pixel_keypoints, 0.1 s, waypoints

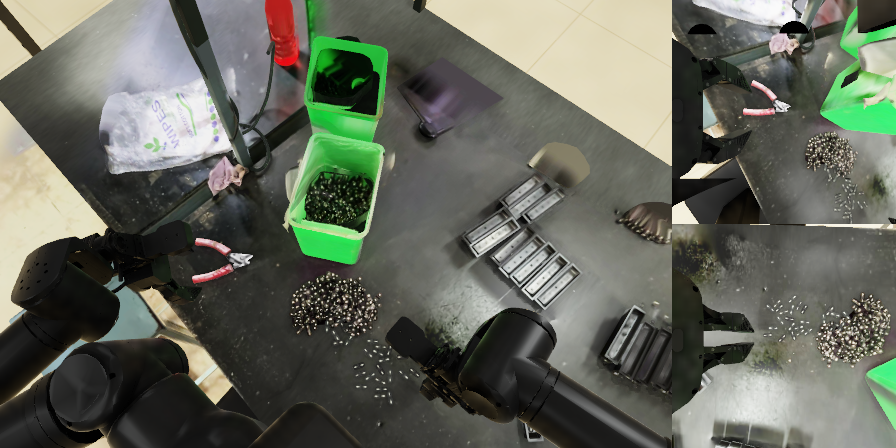R 189 300 880, 0 36 93, 66 -70 27, 20. L -293 97 927, 23 18 96, 29 93 -25, 74. Camera 991, 0 -36 -93

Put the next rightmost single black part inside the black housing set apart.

R605726510584745508598717510 L320562499361606499352536500
